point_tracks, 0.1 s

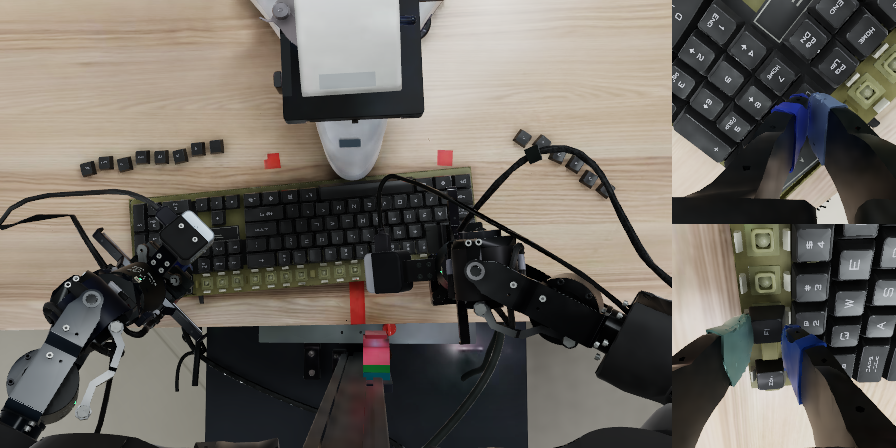R 128 46 806, -3 3 100, -8 -100 3, 15. L -185 53 820, 23 -14 96, 71 71 -6, 0. Camera 853, -4 -7 -100
0: (465.8, 265.7, 0.686)
1: (444.8, 277.7, 0.806)
2: (442.1, 247.9, 0.807)
10: (131.7, 291.9, 0.704)
11: (188.9, 274.1, 0.819)
12: (177.5, 262.3, 0.821)

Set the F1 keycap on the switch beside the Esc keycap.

0: (465.0, 265.9, 0.688)
1: (443.9, 276.9, 0.807)
2: (441.3, 249.5, 0.808)
10: (131.7, 295.5, 0.707)
11: (188.2, 278.9, 0.822)
12: (176.8, 267.2, 0.823)
